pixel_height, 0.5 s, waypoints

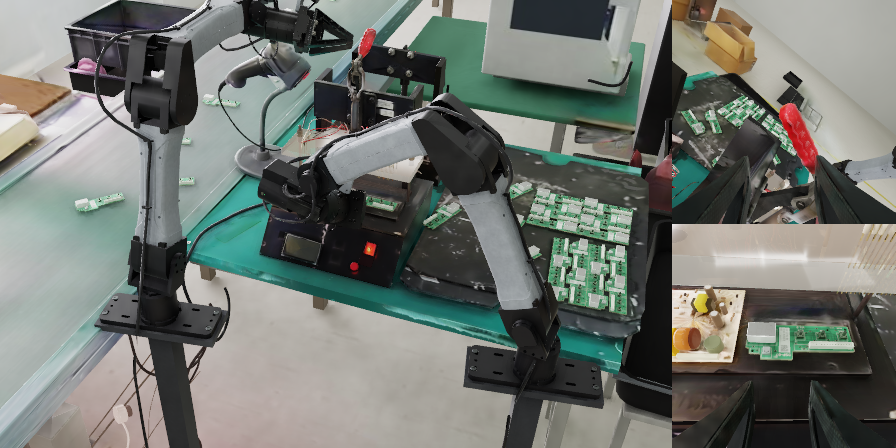R 29 774 1149, 34 52 78, 93 -5 -37, 38. L 18 516 1301, 98 17 -12, 0 -57 -82, 43. Camera 883, 0 58 82, 100 0 0

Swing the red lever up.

R350200123504500503499 L345040367500500500501
